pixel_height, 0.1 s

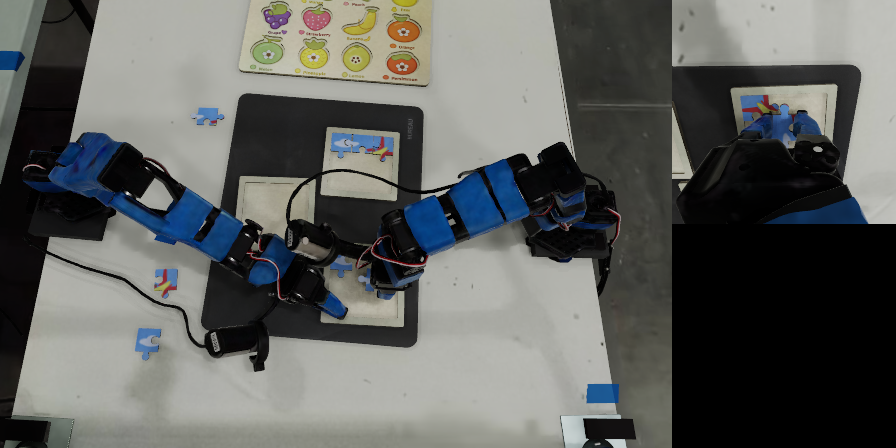R 75 641 153, 0 100 1, -9 1 -100, 26. L 18 653 113, 77 50 -39, -45 87 22, 2. Camera 681, 2 94 33, 100 -2 0

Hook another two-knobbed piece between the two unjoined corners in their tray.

R377266040500498499494 L340310019500500500499
